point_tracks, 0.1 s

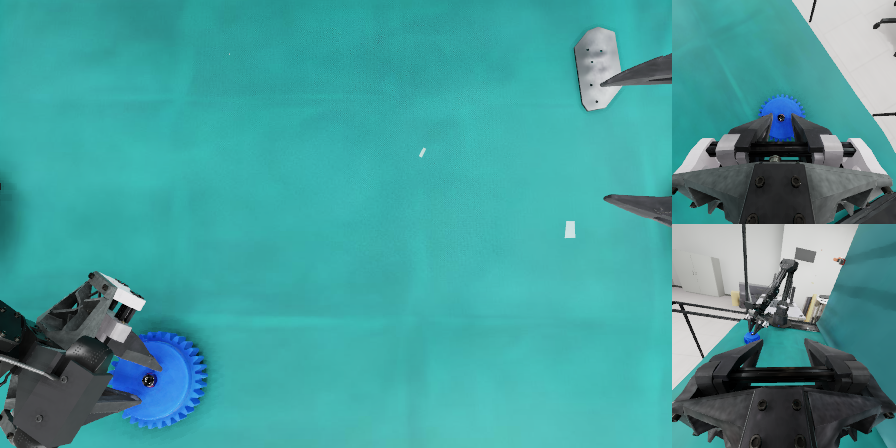R 187 -55 405, -100 1 4, -1 -100 2, 70. L -188 152 602, 54 44 72, -51 85 -14, 30. Camera 686, -1 -20 -98
0: (815.4, 137.6, 0.401)
1: (626.2, 209.2, 0.404)
2: (624.2, 70.4, 0.406)
10: (29.7, 343.4, 0.516)
11: (126.4, 404.6, 0.599)
12: (155.0, 358.7, 0.606)

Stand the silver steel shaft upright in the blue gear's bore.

0: (815.4, 137.6, 0.401)
1: (626.2, 209.2, 0.404)
2: (624.3, 70.3, 0.406)
10: (30.2, 343.1, 0.517)
11: (126.7, 403.8, 0.600)
12: (155.3, 357.5, 0.607)
